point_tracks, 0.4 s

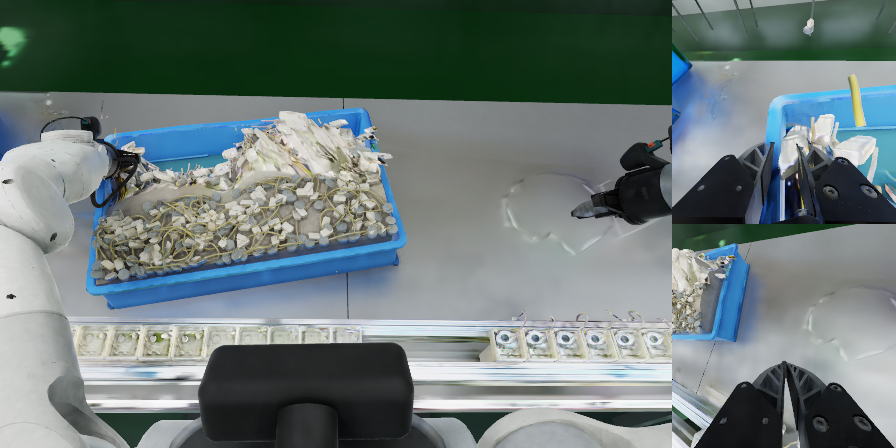R 428 -14 790, -41 19 89, 90 -3 43, 0. L -491 -140 994, -19 -16 97, 98 -7 18, 17. Camera 850, 3 -55 -84
0: (652.0, 199.3, 0.683)
1: (577.0, 215.9, 0.785)
2: (584.7, 215.6, 0.794)
10: (95.1, 162.2, 0.877)
11: (121.8, 160.1, 0.997)
12: (104.0, 160.8, 0.990)

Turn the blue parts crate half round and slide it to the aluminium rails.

0: (652.0, 199.3, 0.683)
1: (576.9, 215.8, 0.785)
2: (584.5, 215.5, 0.794)
10: (107.7, 157.9, 0.879)
11: (135.4, 155.7, 0.998)
12: (119.6, 156.4, 0.994)
